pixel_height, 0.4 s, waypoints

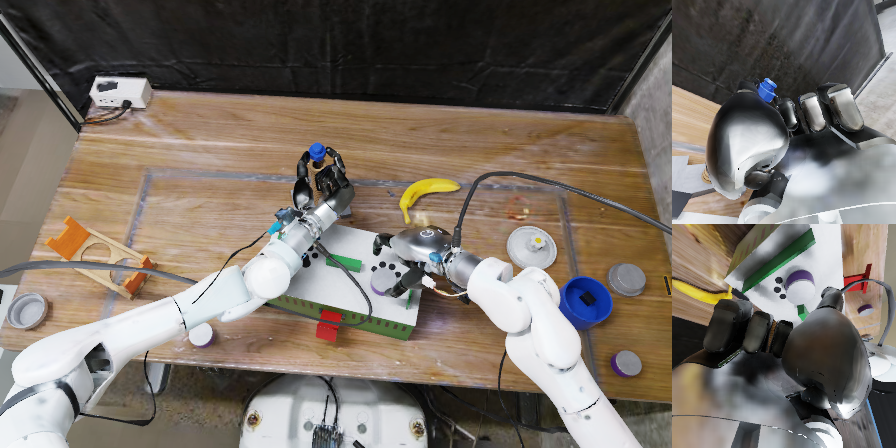R 96 855 338, -33 94 -6, 20 0 -98, 71, tips -36 -121 242, -34 -206 243, -7 -144 142, 13 -146 137, 32 -150 128. L -39 813 580, -23 -28 93, 97 2 25, 29, tips -33 150 231, -35 190 233, -12 153 144, 5 159 133, 24 162 123. Camera 1038, 0 89 46, 100 0 0

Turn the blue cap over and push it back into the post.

R387273183500500500503i500500500 L317157212500500500471
